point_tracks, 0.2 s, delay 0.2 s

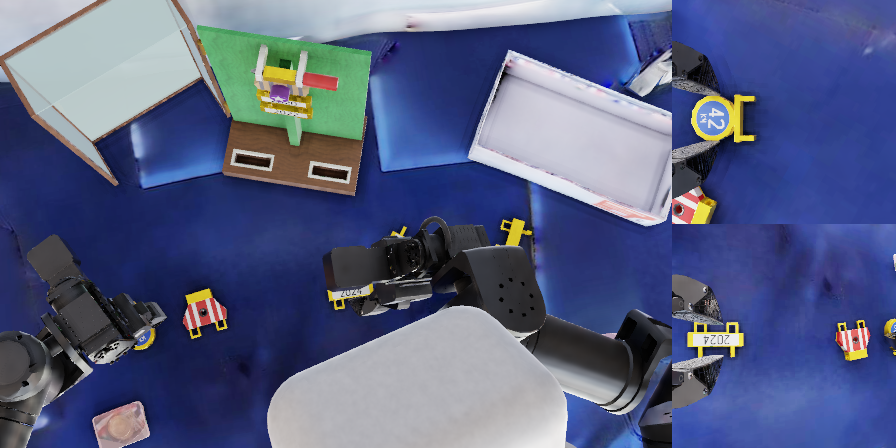R 24 91 1069, -42 23 88, -15 -97 18, 31. L -293 163 1110, -2 19 98, 79 -60 13, 46. Camera 1132, 0 -19 -98
0: (393.9, 272.8, 0.964)
1: (355.6, 305.0, 1.064)
2: (350.1, 269.9, 1.074)
10: (116.8, 329.5, 0.992)
11: (156.8, 320.3, 1.114)
12: (120.4, 347.9, 1.106)

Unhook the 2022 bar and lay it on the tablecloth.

0: (393.9, 272.8, 0.964)
1: (358.4, 322.5, 1.060)
2: (347.5, 252.7, 1.078)
10: (117.5, 328.8, 0.992)
11: (161.4, 316.7, 1.115)
12: (117.1, 350.3, 1.105)
